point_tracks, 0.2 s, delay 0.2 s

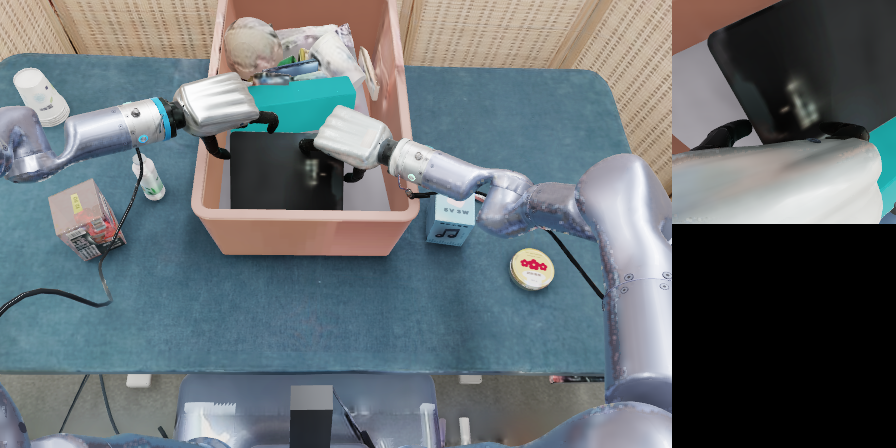R -11 -101 855, -33 34 88, -85 -50 -13, 68, tips -1 86 130, -10 142 143, -21 77 98, -34 85 78, -49 82 69. L -141 -131 797, 21 35 91, 87 -49 -1, 69, tips -11 80 134, 0 139 143, 12 81 93, 28 85 80, 45 83 72. Camera 845, 6 -47 -88
0: (355.2, 128.8, 0.749)
1: (351.5, 177.6, 0.860)
2: (307.3, 150.9, 0.849)
3: (-0.001, 0.086, 0.130)
4: (-0.010, 0.142, 0.143)
5: (-0.021, 0.077, 0.098)
6: (-0.034, 0.085, 0.078)
7: (-0.049, 0.082, 0.069)
10: (213.9, 97.0, 0.687)
11: (271.1, 127.2, 0.796)
12: (222.4, 154.7, 0.797)
13: (-0.011, 0.080, 0.134)
14: (0.000, 0.139, 0.143)
15: (0.012, 0.081, 0.093)
16: (0.028, 0.085, 0.080)
17: (0.045, 0.083, 0.072)

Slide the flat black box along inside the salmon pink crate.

0: (347.8, 129.1, 0.746)
1: (344.2, 177.8, 0.858)
2: (301.0, 151.7, 0.847)
3: (-0.001, 0.085, 0.131)
4: (-0.010, 0.143, 0.143)
10: (211.5, 92.6, 0.680)
11: (269.0, 123.7, 0.788)
12: (221.1, 151.0, 0.790)
14: (0.000, 0.140, 0.143)
